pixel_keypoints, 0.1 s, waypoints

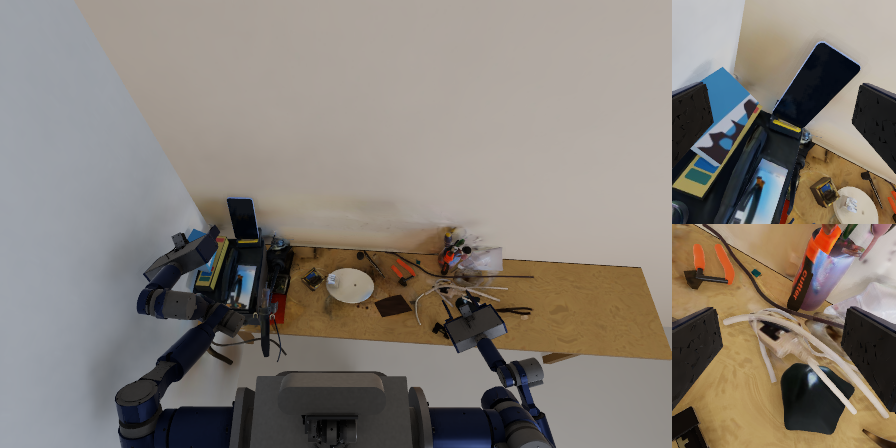R 393 248 1209, -11 -46 88, 90 -43 -11, 75. L -368 37 1016, 1 -38 92, 89 -41 -18, 86. Camera 1294, 1 -49 -87

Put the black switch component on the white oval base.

R638653494609631496630611502 L348552501381510501349533501
